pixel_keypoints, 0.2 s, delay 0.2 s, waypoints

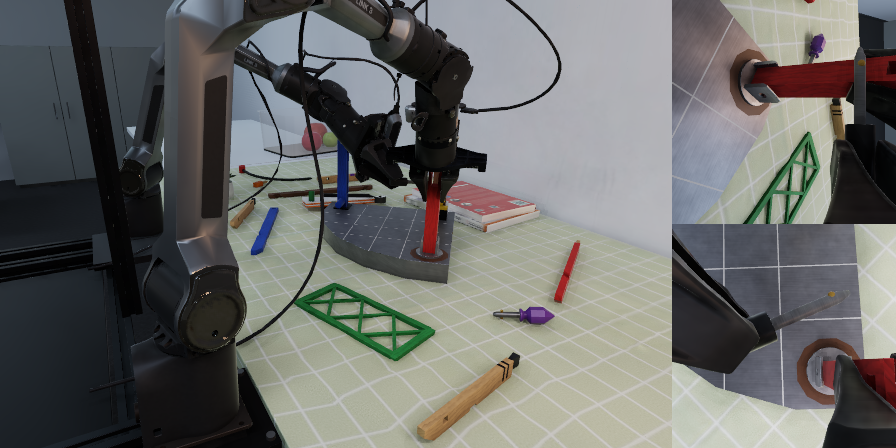R 156 -50 711, 14 66 74, 95 11 -28, 20. L 96 -78 748, 54 72 -44, 12 -58 -81, 13. Camera 337, 0 -94 -34

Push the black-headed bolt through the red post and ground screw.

R599362499591452495604454503 L515390505549463520548471508
